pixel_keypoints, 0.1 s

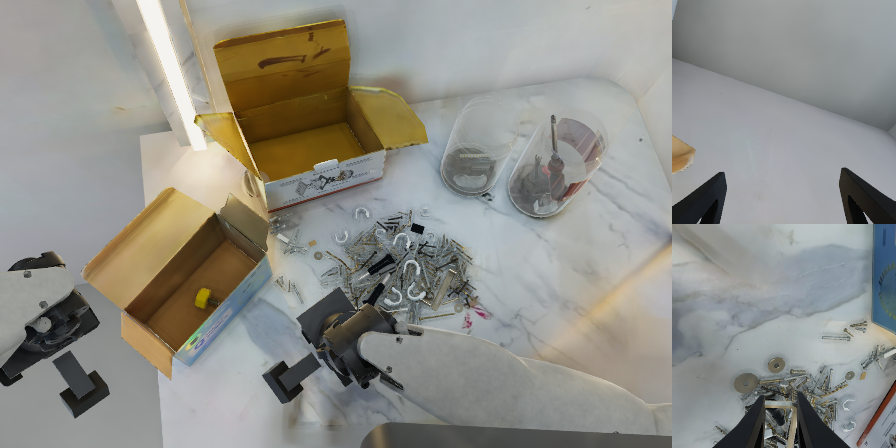R -8 147 875, -18 12 98, -58 -81 0, 19. L -356 138 773, -42 33 85, -70 48 -53, 69. Camera 966, 0 -36 -93

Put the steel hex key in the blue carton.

R493650486483657489467626487 L206642500164707498239640502
